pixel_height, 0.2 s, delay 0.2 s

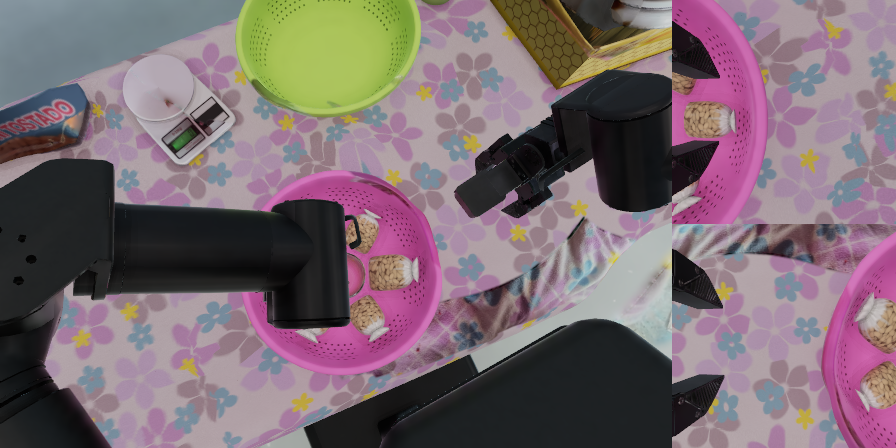R 268 798 204, 0 100 0, -54 0 84, 65. L -101 818 55, -20 98 -1, -4 1 100, 61. Camera 951, 0 98 18, 100 0 0

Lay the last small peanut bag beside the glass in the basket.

R496189153 L268281136500497501499
